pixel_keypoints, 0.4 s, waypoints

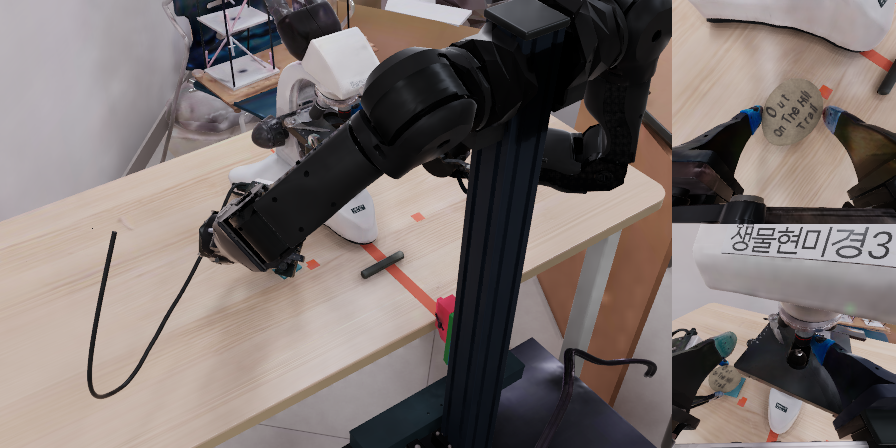R -4 -152 1322, -81 -24 53, 57 -54 62, 93. L -106 46 1353, 24 14 96, 94 22 -26, 75. Camera 953, 0 -76 -65

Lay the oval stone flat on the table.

L388563472424575483392569470
